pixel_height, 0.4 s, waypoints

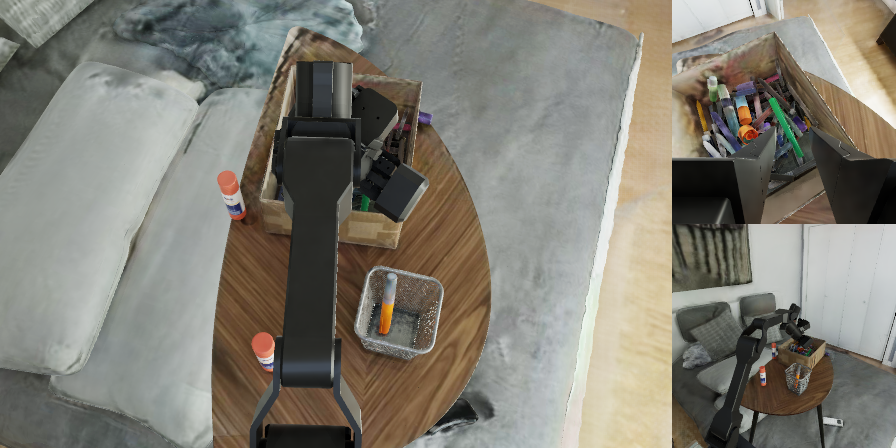R 44 660 412, 33 78 53, 80 7 -60, 30. Camera 811, 0 90 43, 100 0 0

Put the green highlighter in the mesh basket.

R362145127478456464502
